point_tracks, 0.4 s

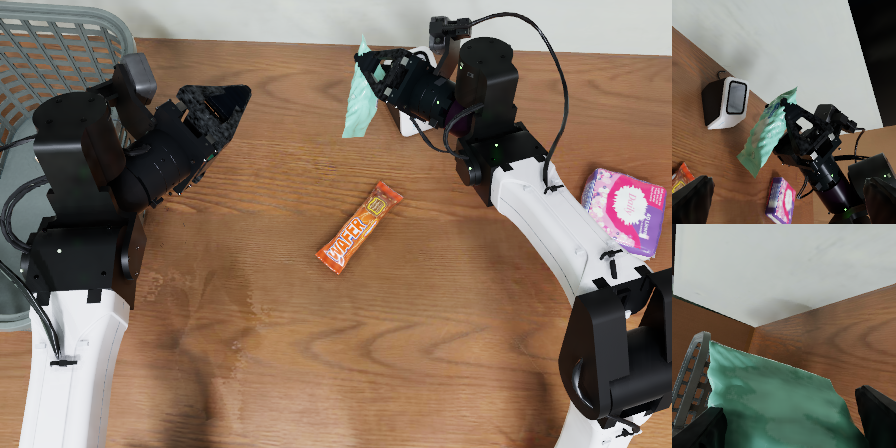R 50 -215 763, -71 -53 46, 52 5 86, 55. L -118 -123 617, 56 -60 57, 49 -32 -81, 70. Camera 888, 1 -36 -93
0: (443.5, 103.5, 0.707)
1: (359.2, 57.2, 0.731)
2: (384.8, 73.5, 0.795)
10: (145.5, 171.5, 0.549)
11: (242.7, 91.0, 0.581)
12: (215.2, 130.4, 0.654)

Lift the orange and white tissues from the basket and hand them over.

0: (449.8, 57.0, 0.733)
1: (384.4, 15.0, 0.791)
2: (424.0, 15.7, 0.821)
10: (78.6, 144.0, 0.521)
11: (171.8, 83.3, 0.603)
12: (111.1, 115.0, 0.638)
